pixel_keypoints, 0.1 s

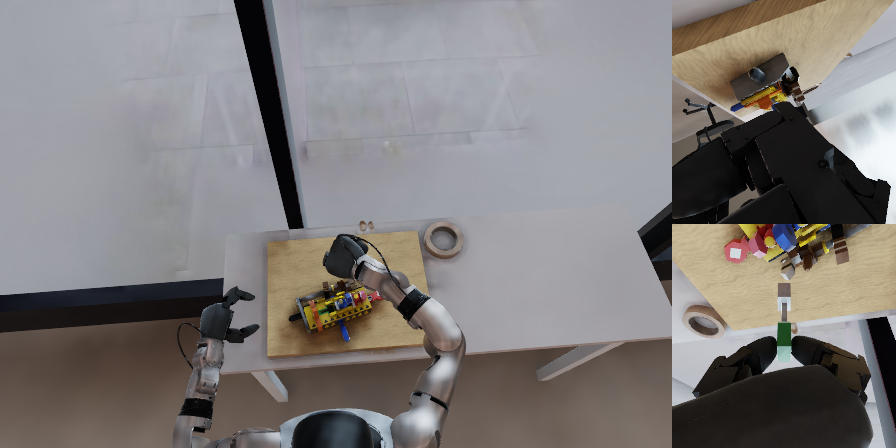R 33 84 1062, 22 3 98, -96 -15 22, 11, tips -10 68 124, -10 87 122, -47 34 57. L -197 206 1060, 88 -9 47, -15 -99 8, 55, tips 30 44 122, 32 109 127, 51 33 44. Camera 1173, -2 -49 -87

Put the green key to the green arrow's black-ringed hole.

R487566473506567475497564474i500500500 L366645500415605500419656500i500500500
